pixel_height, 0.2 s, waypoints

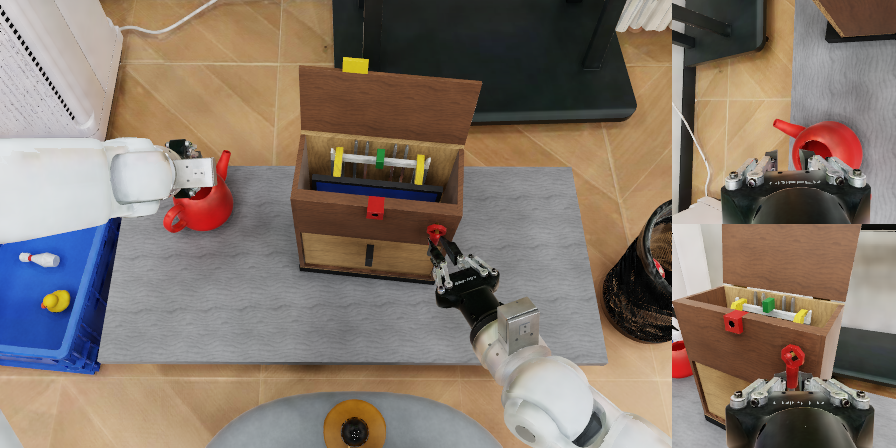R 149 822 361, -29 40 87, 94 -2 33, 14. L -236 905 540, 8 83 56, 5 56 -83, 27. Camera 1233, 0 90 43, 100 0 0

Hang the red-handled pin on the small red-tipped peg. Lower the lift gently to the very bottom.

R436240410500500500486 L198166318499503503501
